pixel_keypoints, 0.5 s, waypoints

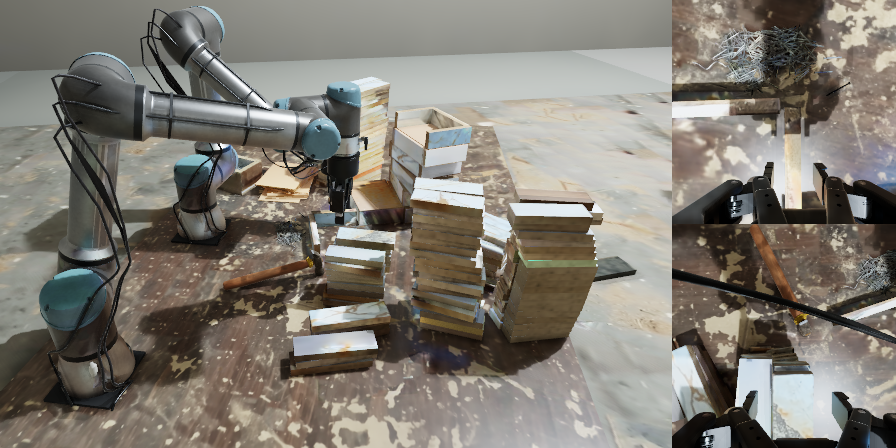R 17 -24 1215, 0 86 51, 19 -50 84, 75. L -11 -64 1567, -1 86 50, -9 -50 86, 43. Camera 819, 0 -86 -51

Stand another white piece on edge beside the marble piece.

R507421497503499500510474495 L497418499496461501497476496
